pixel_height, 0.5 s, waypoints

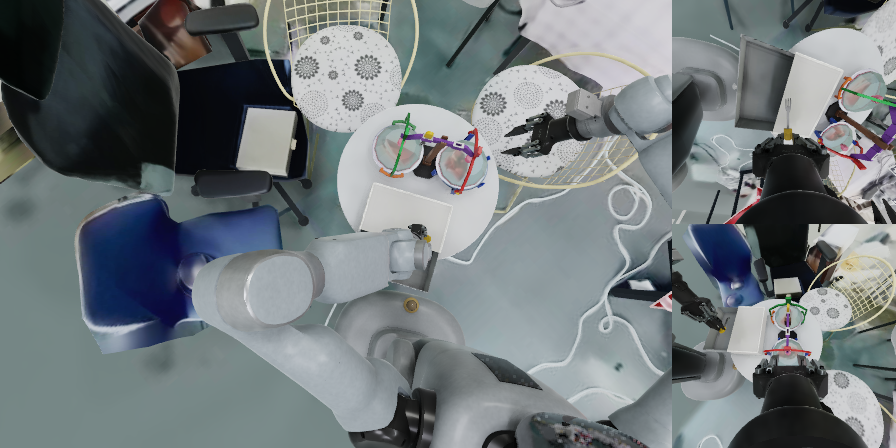R 419 872 304, -40 91 9, 25 1 97, 44. L 238 980 79, 41 89 17, 1 -19 98, 19. Camera 1141, 0 99 12, 100 0 0

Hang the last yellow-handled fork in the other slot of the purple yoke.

R507144270500500500501 L424213216520463449481
